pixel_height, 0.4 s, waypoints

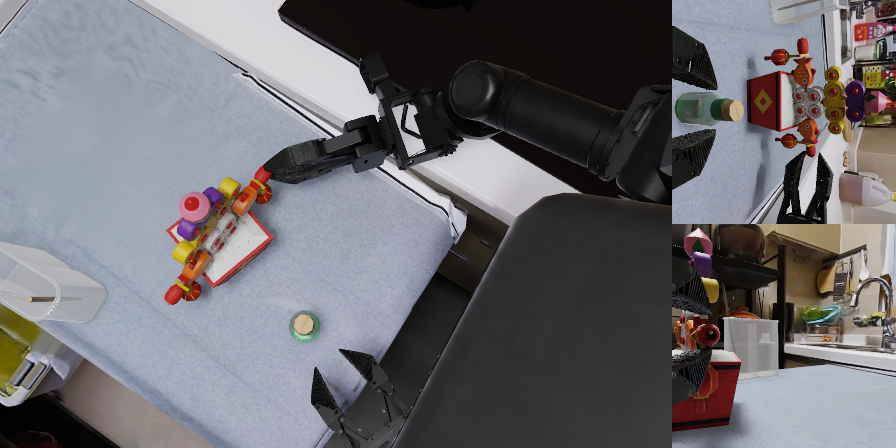R -93 805 261, -95 0 -30, -1 100 2, 32. L -7 819 -5, -56 36 75, 80 0 60, 38. Camera 926, 0 97 22, 100 0 0

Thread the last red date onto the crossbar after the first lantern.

R309161121500500499501 L331364107500500500501
